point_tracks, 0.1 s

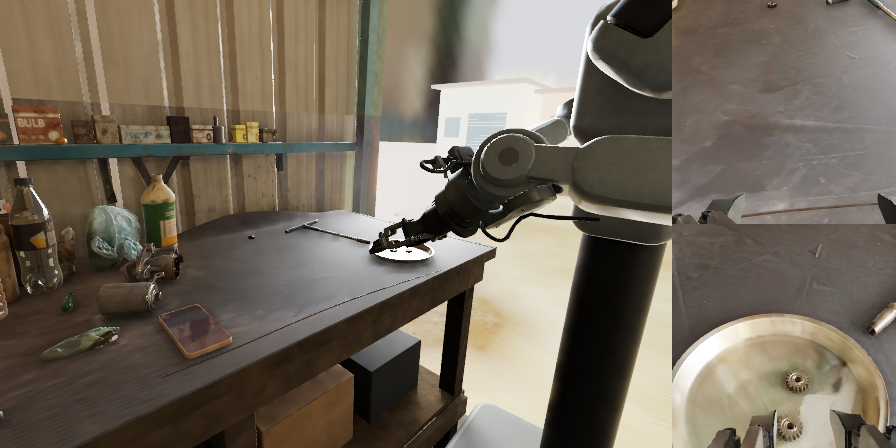R 246 15 1056, -72 68 12, -9 -26 96, 37. L 103 47 674, -44 39 81, 85 -10 52, 89. Camera 355, 1 -97 -26
0: (449.2, 201.5, 1.042)
1: (421.6, 231.8, 1.029)
2: (415.6, 226.5, 1.083)
10: (431.9, 224.2, 0.577)
11: (411.4, 244.7, 0.703)
12: (367.0, 252.6, 0.646)

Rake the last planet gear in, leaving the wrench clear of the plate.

0: (459.0, 196.6, 1.049)
1: (430.7, 226.2, 1.039)
2: (425.3, 221.3, 1.095)
10: (424.2, 222.5, 0.613)
11: (404.6, 240.5, 0.740)
12: (362.7, 248.3, 0.682)
